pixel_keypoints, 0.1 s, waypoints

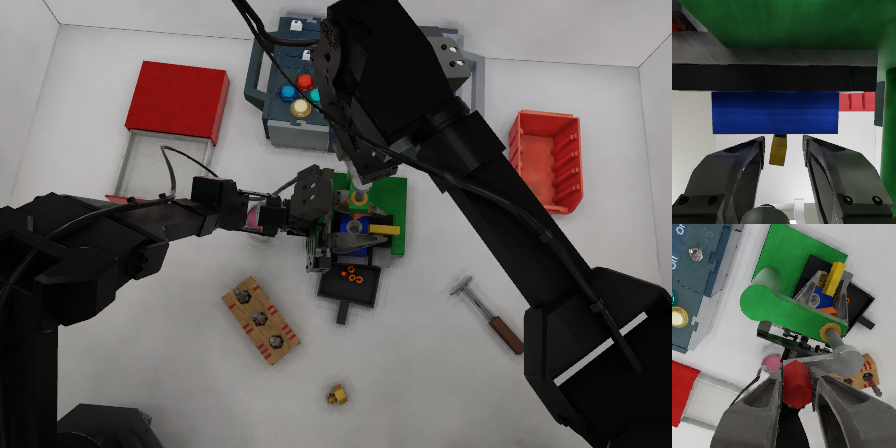R 14 -91 554, -1 29 96, 34 90 -27, 17. L 64 4 720, 96 11 24, 4 -95 30, 33. Camera 774, 1 -29 -96

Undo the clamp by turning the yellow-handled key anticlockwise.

R518297502510372498516394507 L466492500544479501544534499
